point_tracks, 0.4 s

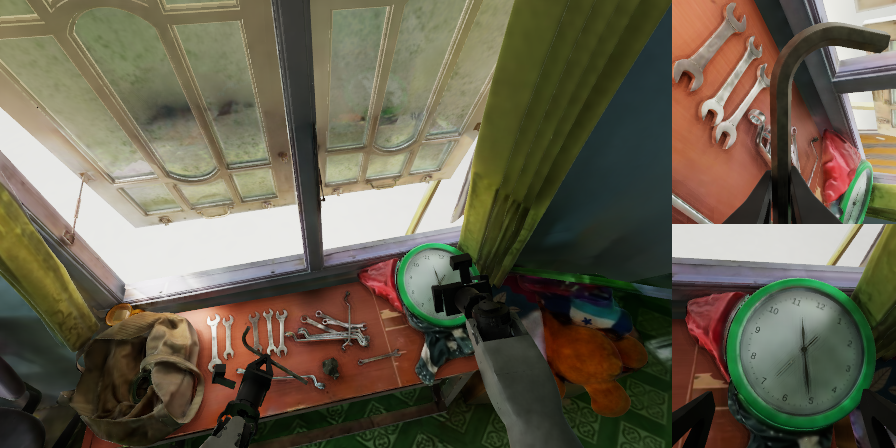R 295 155 844, -3 -17 98, 98 -20 -1, 89. L -182 354 864, 14 -38 91, 34 -85 -40, 11. Base. Camera 1002, 0 -65 -76
0: (472.6, 304.4, 0.725)
1: (431.2, 289.3, 0.844)
2: (473.3, 280.6, 0.843)
10: (248.7, 399.6, 0.755)
11: (267.6, 355.7, 0.858)
12: (264.6, 363.9, 0.871)
base: (0.000, 0.000, 0.000)

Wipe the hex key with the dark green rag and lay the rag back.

0: (457.9, 313.6, 0.732)
1: (416.1, 301.9, 0.847)
2: (455.8, 289.0, 0.854)
10: (248.7, 399.6, 0.755)
11: (267.1, 357.2, 0.860)
12: (265.1, 362.5, 0.868)
